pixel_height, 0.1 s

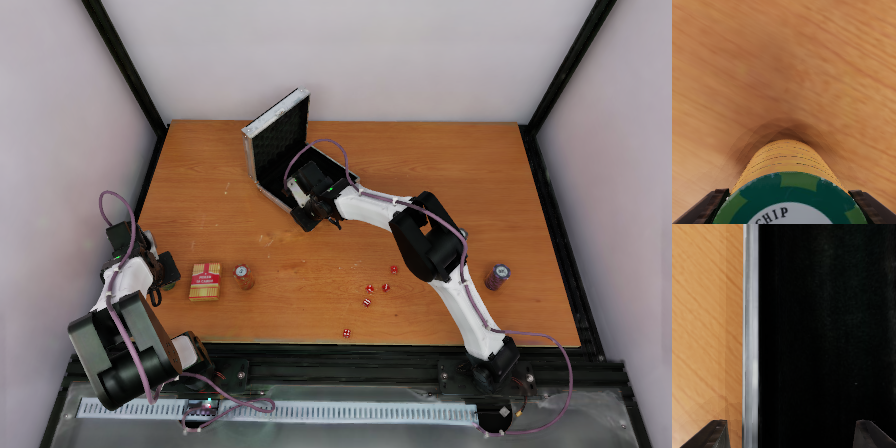R -94 907 585, -39 84 37, 67 -1 74, 42. L -424 884 398, -20 91 35, 88 0 48, 40. Camera 934, -1 85 52, 100 1 0

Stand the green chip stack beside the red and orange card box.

R301215027501499502499 L161276049501501500460
